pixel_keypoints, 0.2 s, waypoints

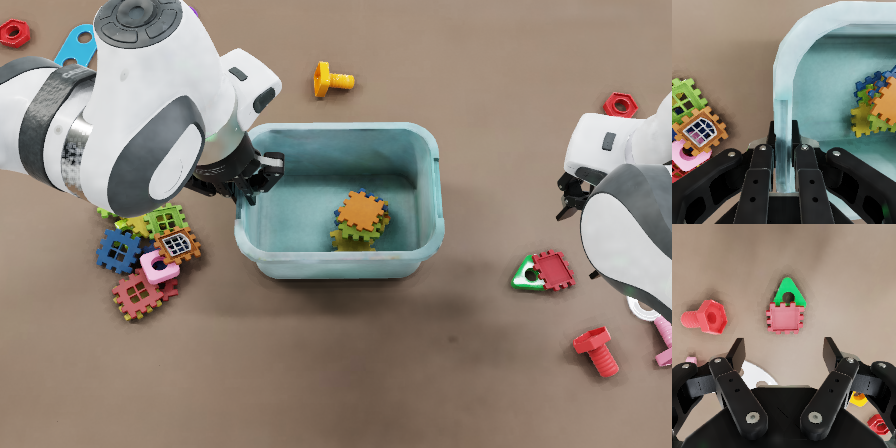R 296 25 796, -7 40 91, -37 -86 35, 78. L -115 -36 830, 11 37 92, 99 -5 -10, 14. Camera 856, 1 -38 -93

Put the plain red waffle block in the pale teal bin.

R770498560751601555715505551 L383391500417457501401458499
